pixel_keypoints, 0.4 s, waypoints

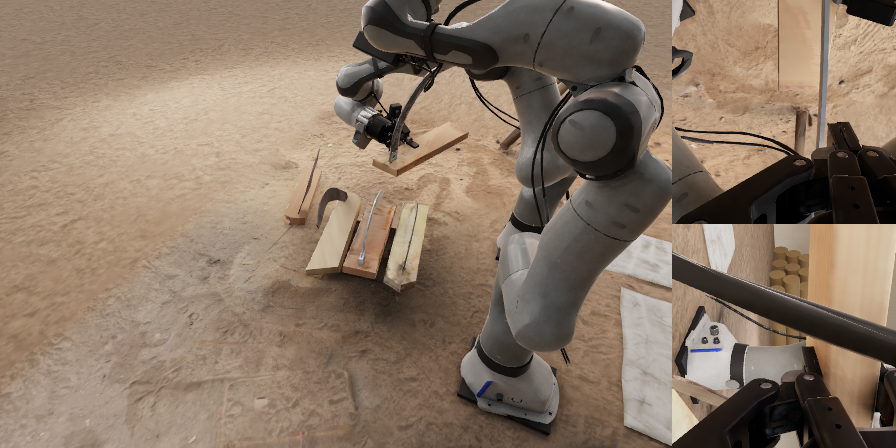R 235 -227 1226, 64 55 -53, 4 -71 -70, 26. L 201 -382 990, 41 34 85, -65 -55 53, 0. Camera 943, -1 -75 -66

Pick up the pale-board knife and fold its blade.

R549364500576394493577385508 L574234540583282536589286536
